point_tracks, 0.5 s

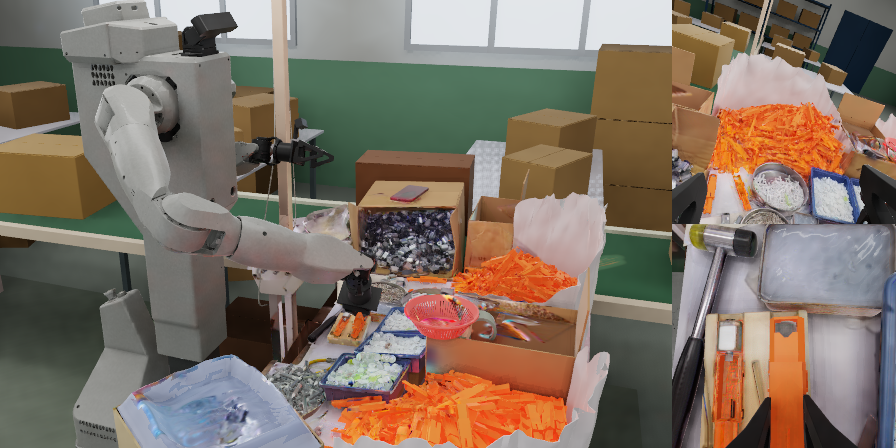R 64 230 1763, 6 59 80, 96 19 -20, 19. L -32 -200 1996, 94 12 -33, -33 -2 -94, 89. Camera 886, 0 -94 -34
0: (359.4, 288.9, 1.667)
1: (353.6, 311.1, 1.767)
2: (368.0, 314.2, 1.759)
10: (287.7, 152.5, 2.036)
11: (318.4, 153.8, 1.945)
12: (331.2, 158.0, 2.048)

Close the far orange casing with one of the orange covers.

0: (359.3, 290.8, 1.673)
1: (354.6, 312.7, 1.774)
2: (366.8, 315.4, 1.767)
10: (287.7, 152.5, 2.036)
11: (318.4, 153.8, 1.945)
12: (331.2, 157.9, 2.048)
